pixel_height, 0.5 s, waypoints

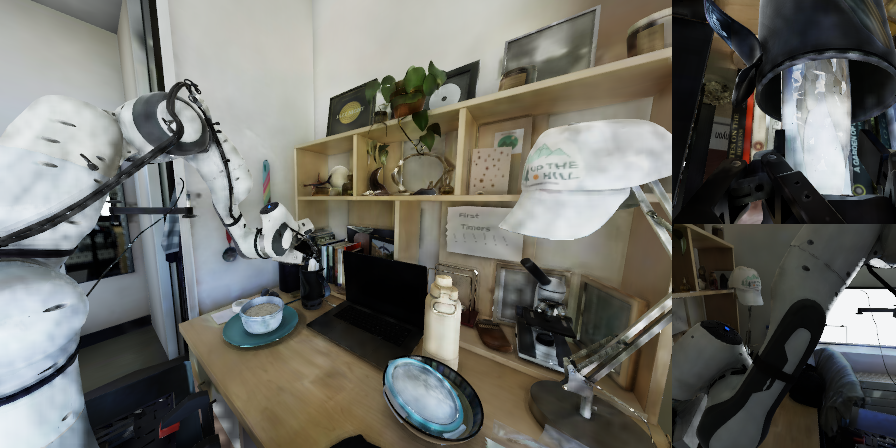R -104 273 906, 34 70 63, -89 3 45, 57. Camera 483, 0 13 99, 100 0 0

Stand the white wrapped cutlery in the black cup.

R313261205504502501517
